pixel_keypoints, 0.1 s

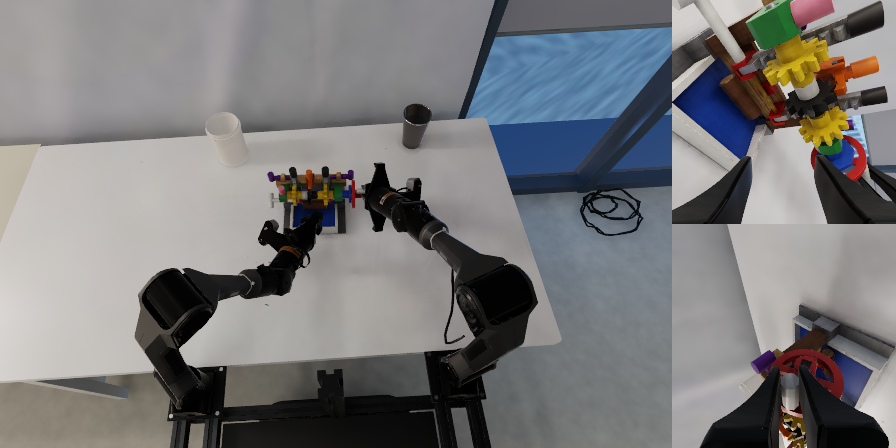R 79 -83 975, -33 -30 90, 0 95 32, 13. L -58 -3 989, 34 -57 75, 42 -62 -66, 50. Camera 979, -3 -49 -87

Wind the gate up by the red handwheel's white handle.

R551476499530449500530463498 L458541500484483497472512502
